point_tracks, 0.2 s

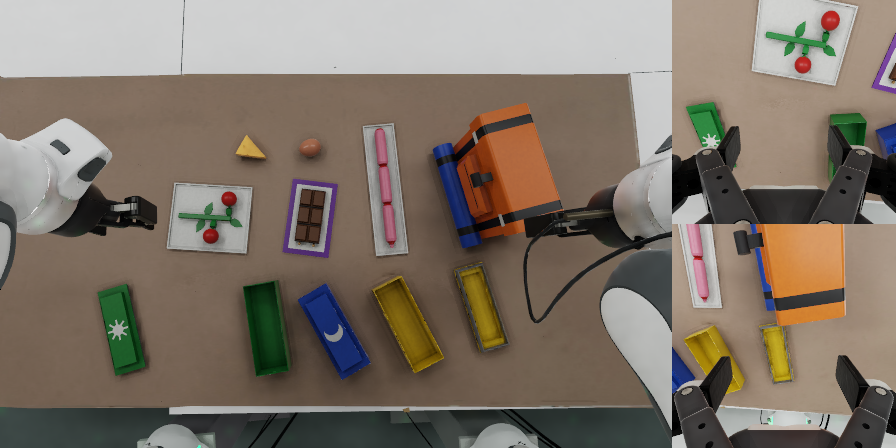R 334 3 551, 0 10 99, 99 -10 1, 87. L -328 4 574, 0 20 98, 99 -11 2, 72. Camera 870, -1 -12 -99
0: (618.8, 216.5, 0.431)
1: (522.5, 229.9, 0.550)
2: (592.9, 222.7, 0.551)
10: (73.3, 207.4, 0.457)
11: (156.3, 223.2, 0.575)
12: (97.4, 229.5, 0.573)

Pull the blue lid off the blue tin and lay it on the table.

0: (590.9, 248.5, 0.443)
1: (501.1, 252.3, 0.562)
2: (569.2, 243.6, 0.564)
10: (103.8, 226.7, 0.468)
11: (180.3, 236.7, 0.586)
12: (123.5, 245.9, 0.585)
